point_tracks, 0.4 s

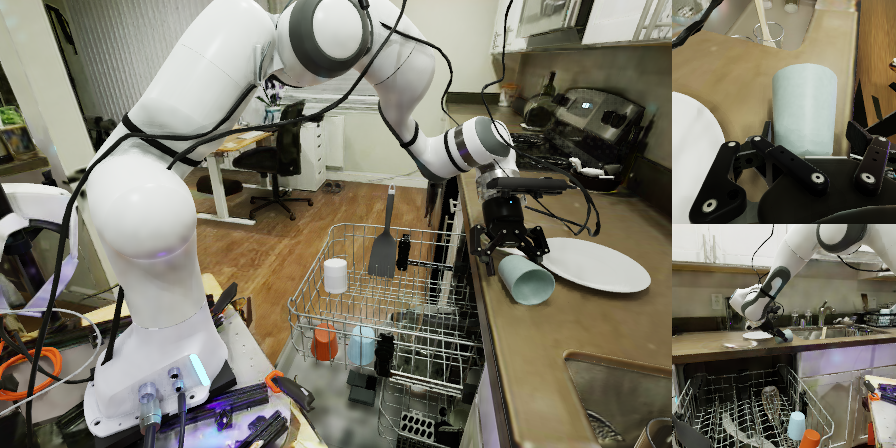R 352 105 638, -1 94 -35, -100 -2 -3, 88. Camera 410, 0 -89 -46
0: (503.7, 220.4, 0.680)
1: (541.2, 277.4, 0.640)
2: (487.3, 276.6, 0.637)

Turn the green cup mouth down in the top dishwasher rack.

0: (504.9, 219.3, 0.683)
1: (545.3, 275.0, 0.635)
2: (490.0, 274.8, 0.635)
